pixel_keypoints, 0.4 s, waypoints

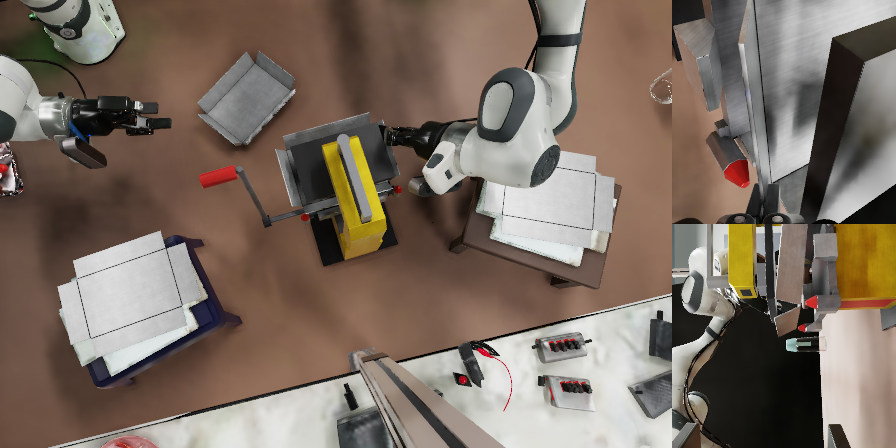R -360 -223 914, 100 -3 3, -2 17 98, 70. L 101 -194 922, -63 -31 72, -78 17 -61, 3. Camera 1078, 0 -21 -98

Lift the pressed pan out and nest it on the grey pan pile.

R269345500317326495335357501 L589322490540303484546302480
